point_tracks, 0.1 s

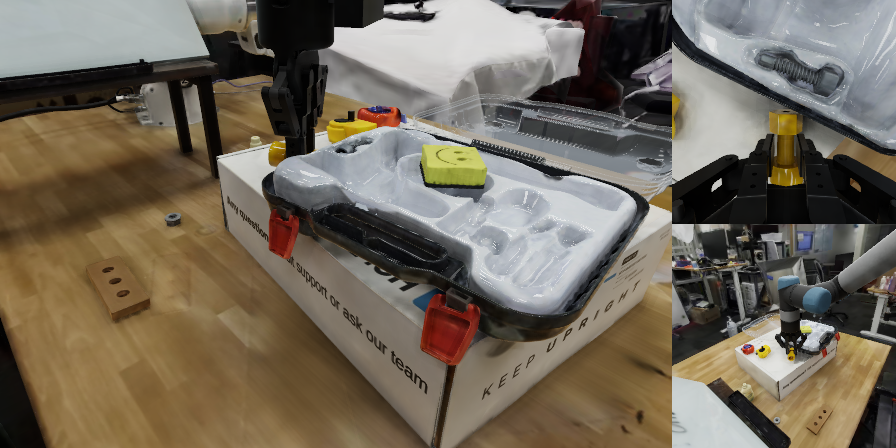R -39 -85 495, 0 87 50, -28 48 -83, 20. Camera 331, -1 -86 -51
0: (296.4, 32.0, 0.435)
1: (306.8, 142.1, 0.512)
2: (294.4, 154.0, 0.479)

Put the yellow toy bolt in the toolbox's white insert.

0: (304.3, -57.4, 0.386)
1: (311.8, 81.0, 0.455)
2: (306.7, 85.4, 0.438)
